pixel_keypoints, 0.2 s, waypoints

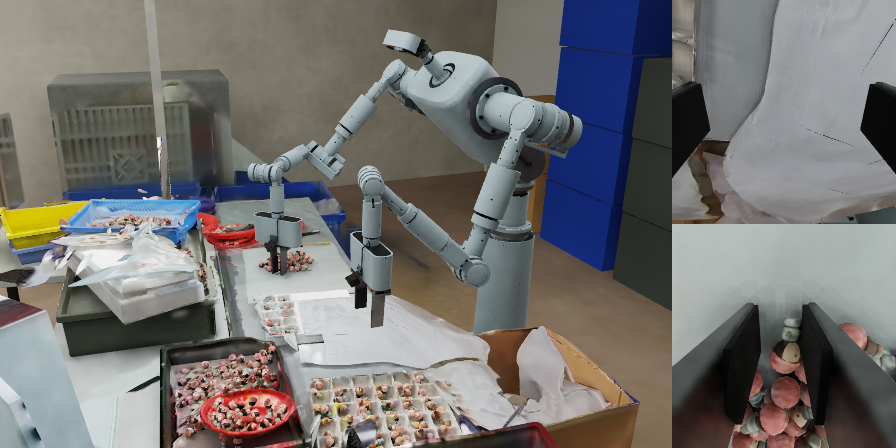R -177 142 2055, 0 94 33, -89 -15 43, 23. L 76 206 1545, -1 94 35, -35 -33 88, 88. Camera 857, 0 -94 -34

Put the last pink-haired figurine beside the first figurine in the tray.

R443514501449569502440566500 L534561500525617498541646502
